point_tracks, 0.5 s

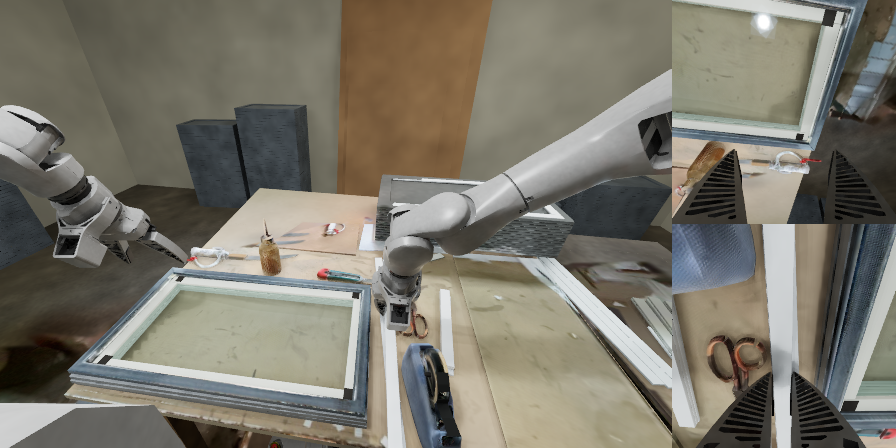R 138 223 695, 7 60 79, -99 -6 13, 22. L -424 82 640, 2 55 83, -100 1 2, 119. Base. Camera 573, -1 -86 -51
0: (394.7, 292.2, 0.599)
1: (398.1, 311.9, 0.692)
2: (381.3, 310.3, 0.697)
10: (122.2, 231.6, 0.540)
11: (127.6, 258.7, 0.641)
12: (185.6, 258.5, 0.639)
base: (0.000, 0.000, 0.000)

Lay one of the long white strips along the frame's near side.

0: (396.3, 283.0, 0.585)
1: (395.1, 304.0, 0.679)
2: (387.0, 303.2, 0.681)
10: (122.3, 231.6, 0.540)
11: (127.7, 258.7, 0.641)
12: (185.6, 258.5, 0.639)
